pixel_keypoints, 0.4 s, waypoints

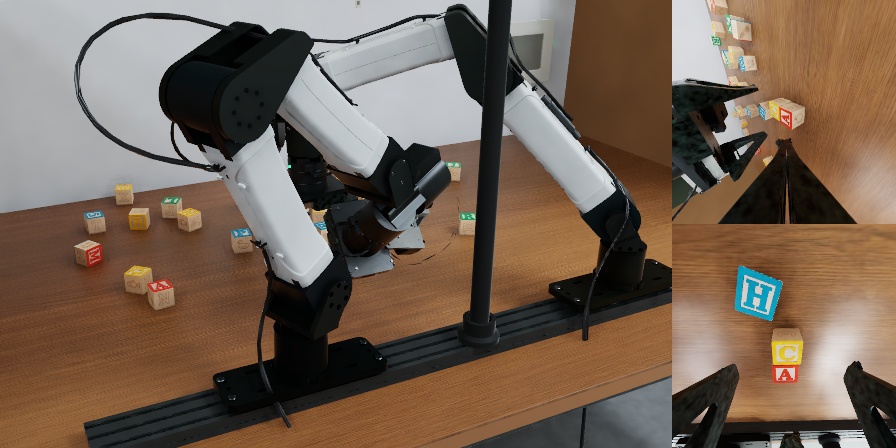R -36 26 1165, 4 91 41, 90 -22 39, 84. L 4 47 1090, -34 34 88, 28 93 -25, 0. Camera 548, 0 -92 -39

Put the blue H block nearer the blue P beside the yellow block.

R493372529469490530519475524 L534510497504564496500544497
